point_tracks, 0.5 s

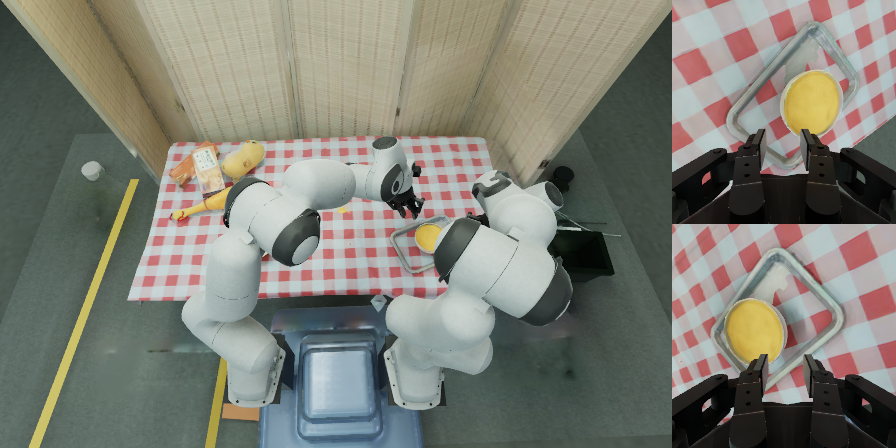R 436 29 1210, -33 32 89, 86 49 14, 32. L 247 -35 1250, 35 58 74, 85 14 -51, 32. Camera 1246, -1 -48 -88
0: (494.9, 221.0, 1.104)
1: (462.4, 229.0, 1.206)
2: (475.1, 236.7, 1.214)
10: (401.2, 191.0, 1.161)
11: (416.2, 214.8, 1.236)
12: (401.7, 212.9, 1.263)

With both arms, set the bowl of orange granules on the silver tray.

done
